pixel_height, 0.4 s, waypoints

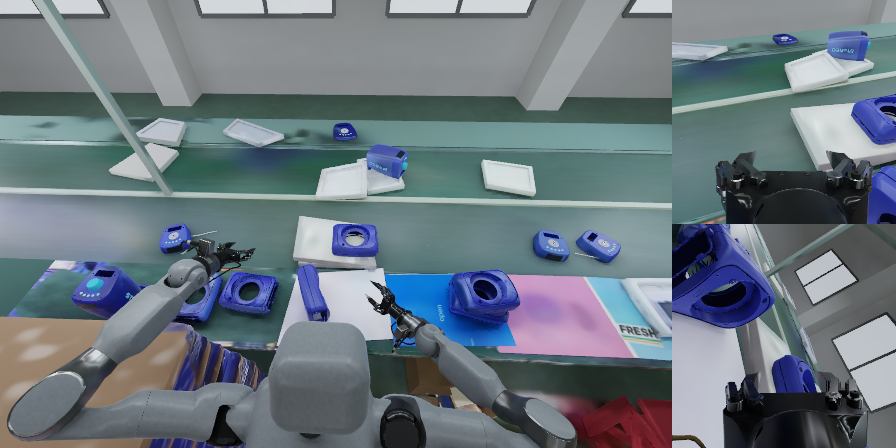R 128 1018 523, -62 18 76, 25 -87 42, 69. L -369 854 626, 24 57 78, 95 1 -30, 88. Camera 1191, -1 76 65, 100 1 0

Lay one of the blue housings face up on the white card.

R344280157540455486499
